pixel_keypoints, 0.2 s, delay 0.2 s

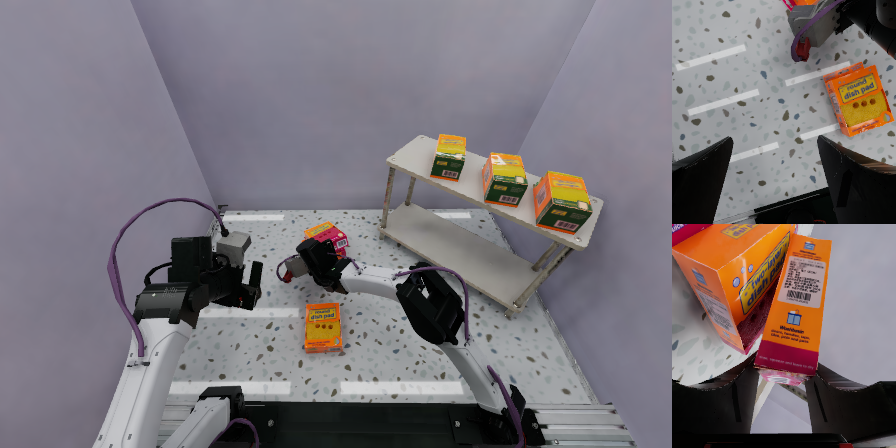R -23 73 927, -13 -29 95, -29 -90 -32, 41. L -225 158 675, 21 1 98, 96 18 -21, 86. Camera 809, -2 -70 -72

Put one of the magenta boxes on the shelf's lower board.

R498544476495532477490511478 L376617500428606499387590501
